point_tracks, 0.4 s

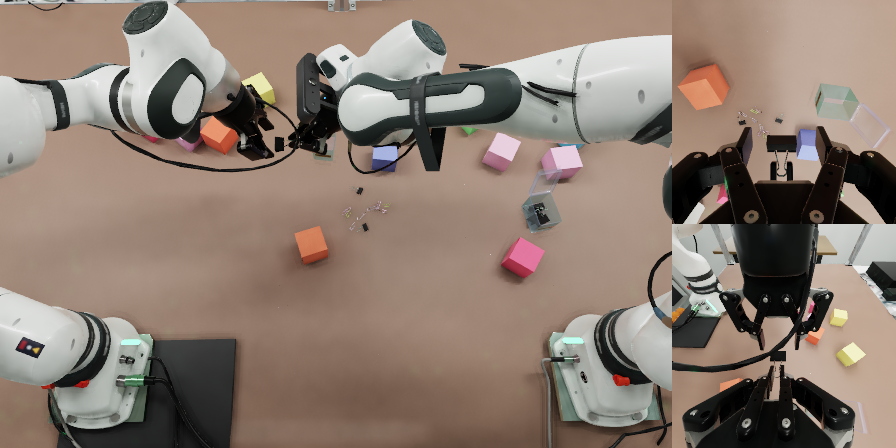R -81 -168 918, -63 30 72, -5 -93 35, 14. L -136 -167 920, 34 31 89, -4 -94 35, 62. Camera 1036, -1 -35 -94
0: (332.7, 112.1, 0.832)
1: (295.8, 148.0, 0.912)
2: (295.5, 133.4, 0.924)
10: (237.0, 109.1, 0.813)
11: (268.8, 123.5, 0.934)
12: (268.5, 159.1, 0.906)

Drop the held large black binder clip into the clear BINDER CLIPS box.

0: (376.1, 120.7, 0.828)
1: (344.1, 156.2, 0.922)
2: (345.6, 148.4, 0.931)
10: (197.2, 109.5, 0.806)
11: (237.8, 125.2, 0.924)
12: (221.8, 160.8, 0.905)
